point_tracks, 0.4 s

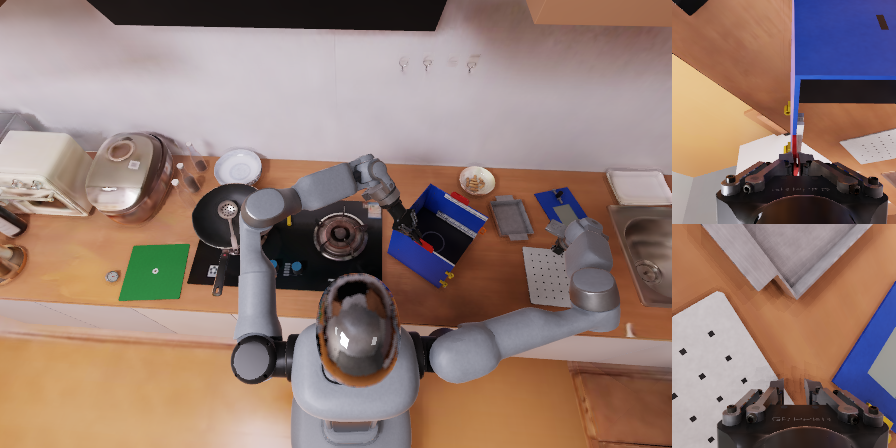R 840 84 1367, 28 17 94, 56 -83 -2, 21. L 278 61 1164, 61 73 30, 63 -68 37, 6. Camera 1257, -2 -49 -87
0: (564.7, 242.2, 1.254)
1: (551.5, 250.3, 1.367)
2: (557.6, 241.5, 1.367)
10: (400.8, 215.6, 1.127)
11: (423.1, 240.0, 1.169)
12: (418.8, 245.6, 1.159)

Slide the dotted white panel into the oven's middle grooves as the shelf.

0: (566.0, 252.5, 1.238)
1: (552.1, 259.9, 1.352)
2: (558.4, 250.9, 1.352)
10: (400.7, 215.6, 1.127)
11: (422.6, 240.7, 1.167)
12: (419.3, 245.0, 1.160)
